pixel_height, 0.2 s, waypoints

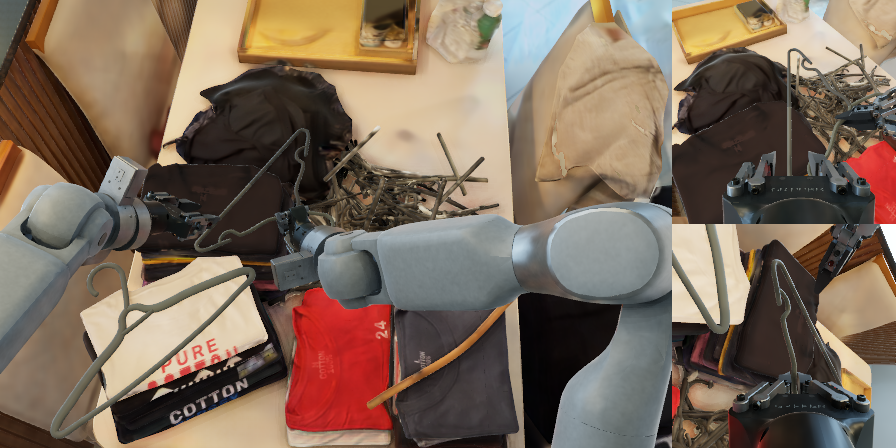R -98 974 510, -42 66 62, -15 -73 67, 9. L -213 930 498, 40 78 48, 81 -6 -58, 40. Camera 1227, 0 89 46, 100 0 0

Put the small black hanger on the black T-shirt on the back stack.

R279218253500500500491 L221214255499500501499
